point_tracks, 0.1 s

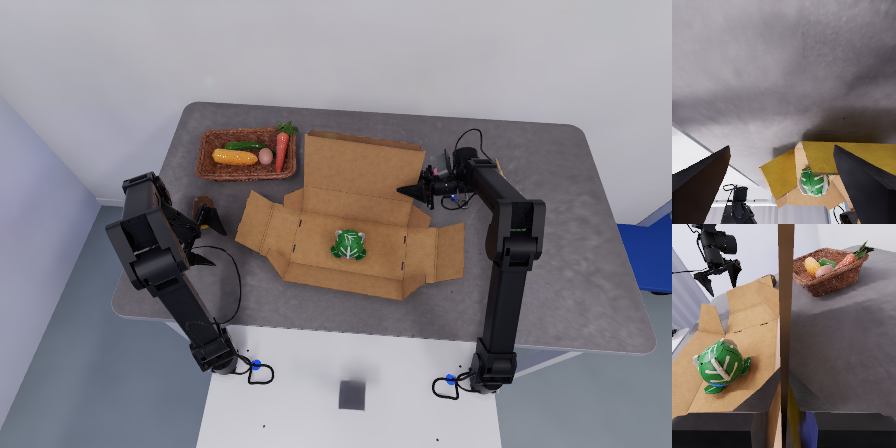R 176 -93 1037, -96 8 27, 16 -65 74, 2. L -302 62 976, 56 50 67, 16 -85 50, 86. Camera 957, 2 -50 -86
0: (447.0, 184.9, 1.005)
1: (400.9, 192.1, 1.029)
2: (401.2, 187.3, 1.046)
10: (178.6, 225.1, 0.896)
11: (223.9, 230.6, 1.002)
12: (211.0, 267.2, 0.949)

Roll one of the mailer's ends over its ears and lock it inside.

0: (446.6, 185.5, 1.007)
1: (400.6, 192.1, 1.029)
2: (400.8, 187.8, 1.044)
10: (178.5, 232.6, 0.934)
11: (224.9, 236.8, 1.034)
12: (211.5, 272.9, 0.980)
